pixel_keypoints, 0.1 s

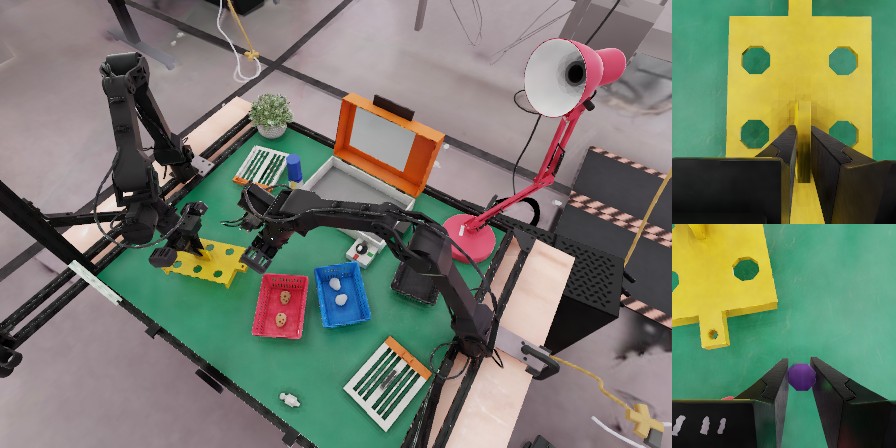R -173 52 947, -42 33 85, 44 -74 50, 13. L -335 67 944, 43 64 63, -27 76 -59, 7. Camera 914, 0 -55 -83

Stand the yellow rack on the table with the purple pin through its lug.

R443510500427536503432528496 L327505503360554511364543506
